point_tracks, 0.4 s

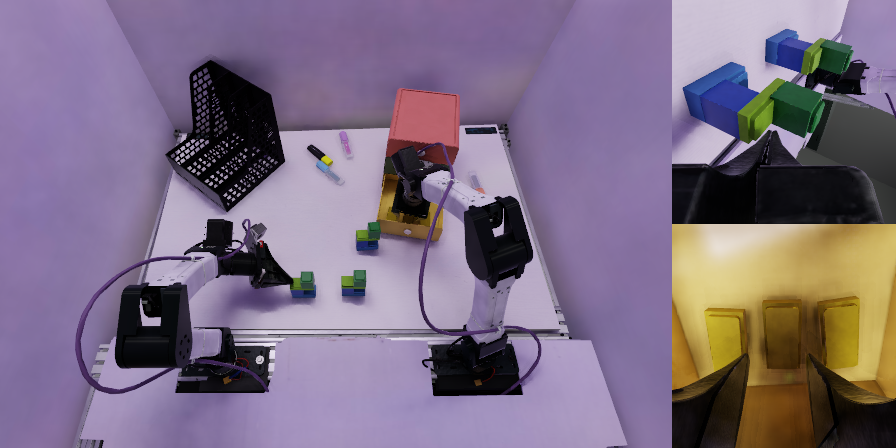R 208 -29 1072, 12 12 98, 96 22 -15, 45. L -120 137 933, 88 9 46, 43 -55 -71, 0. Camera 952, -2 -52 -86
0: (411.3, 206.8, 0.954)
1: (396.8, 211.4, 1.077)
2: (419.2, 216.3, 1.067)
10: (240.7, 277.2, 0.878)
11: (289.8, 276.6, 0.926)
12: (287.1, 280.1, 0.941)

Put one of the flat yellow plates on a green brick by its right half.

0: (411.9, 210.5, 0.962)
1: (397.4, 216.0, 1.085)
2: (419.9, 220.3, 1.075)
